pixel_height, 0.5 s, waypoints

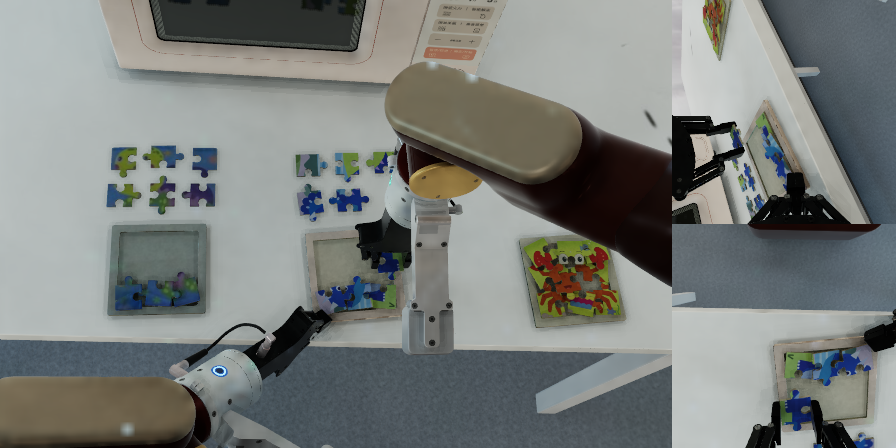R 128 852 290, -2 100 -6, -100 -3 -5, 29. L 52 877 223, 60 58 55, -38 81 -44, 0. Camera 892, 7 93 36, 100 -8 0

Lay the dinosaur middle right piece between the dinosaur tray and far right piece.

R392210033505504498493 L321321013499500501500
